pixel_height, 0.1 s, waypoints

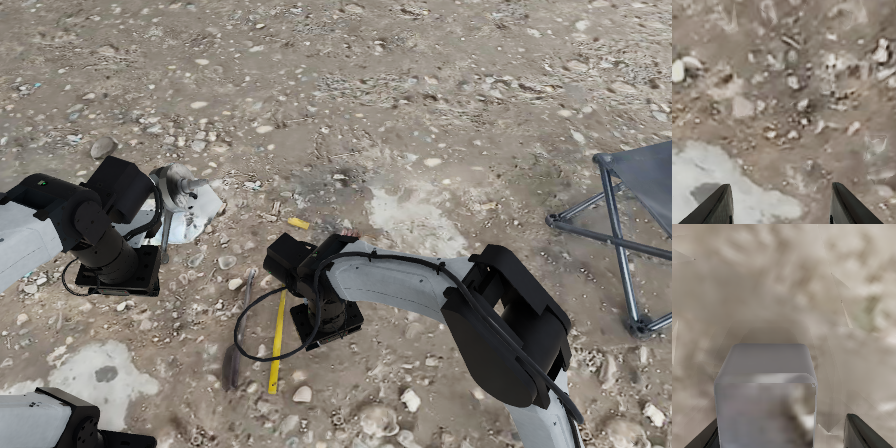R -17 771 361, -3 100 8, 92 0 39, 47. L -300 648 381, 0 99 16, 100 0 -6, 41. Camera 787, 0 79 62, 100 0 0

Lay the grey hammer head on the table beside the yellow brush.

R319310088505500505501 L140288140500500500501
